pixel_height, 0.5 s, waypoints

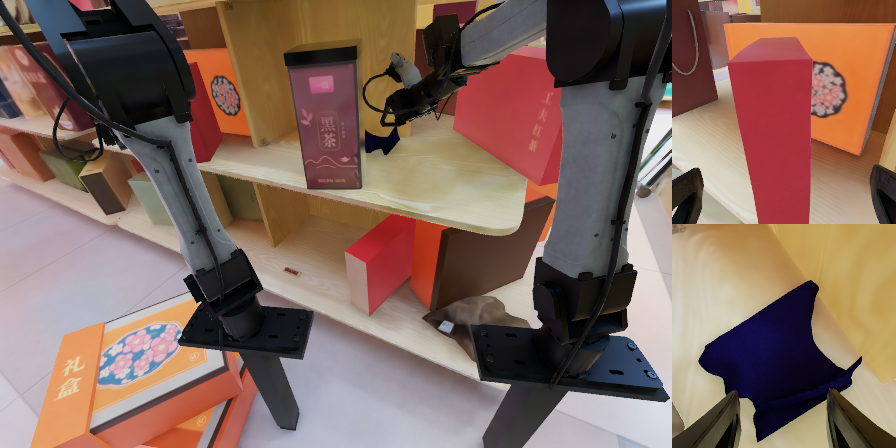R 115 230 720, -50 59 64, 79 1 62, 51. L -408 145 704, -10 6 99, 99 0 10, 98. Camera 319, -6 59 80, 100 9 0

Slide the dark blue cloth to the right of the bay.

R395121081498503498499 L164104173500500500501
